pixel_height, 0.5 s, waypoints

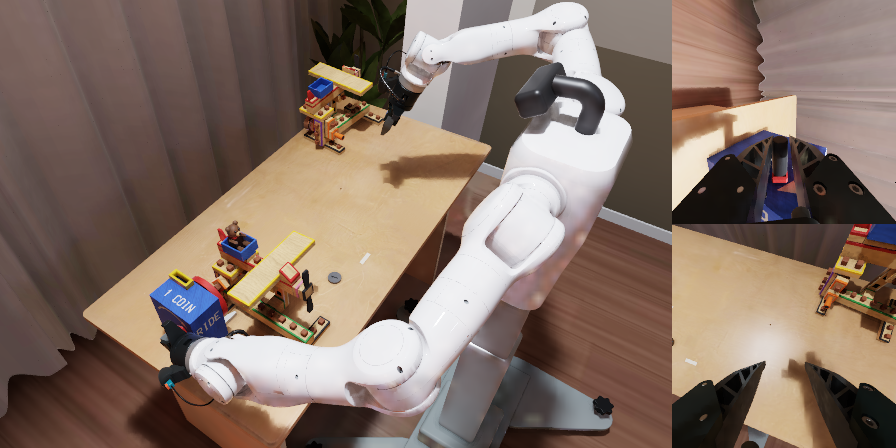R 138 825 1206, -36 93 9, 25 0 97, 49. L -353 921 567, -68 52 52, -42 -85 30, 17. Camera 1036, 0 71 70, 100 0 0

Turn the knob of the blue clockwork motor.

R385127212500500500501 L168341120500500500483
